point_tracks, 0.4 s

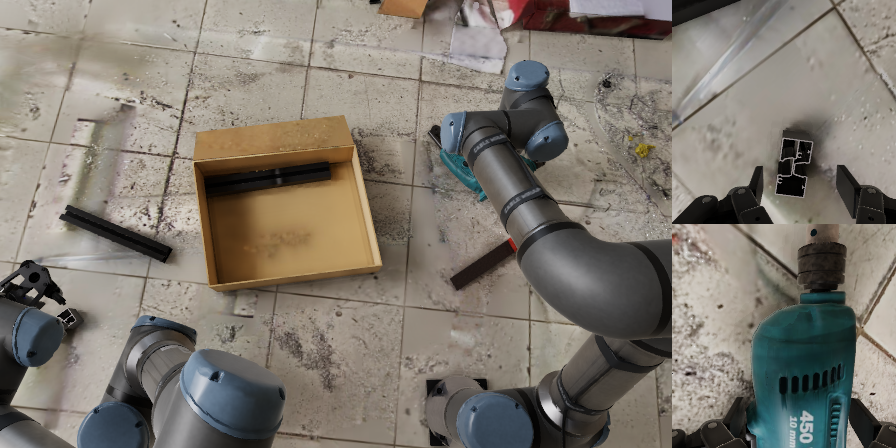R 398 -116 1133, 10 54 84, 44 73 -52, 88. L -577 189 926, -6 25 97, 75 65 -12, 65. Camera 1069, 6 -25 -97
0: (507.2, 143.8, 1.033)
1: (483.7, 162.7, 1.161)
2: (510.8, 192.1, 1.105)
10: (14.2, 313.9, 0.811)
11: (65.1, 331.9, 0.921)
12: (37.0, 303.3, 0.932)

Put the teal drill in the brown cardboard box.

0: (507.0, 144.0, 1.034)
1: (488.8, 168.5, 1.152)
2: (505.8, 186.8, 1.116)
10: (14.2, 314.1, 0.810)
11: (65.2, 332.0, 0.921)
12: (36.9, 303.4, 0.932)
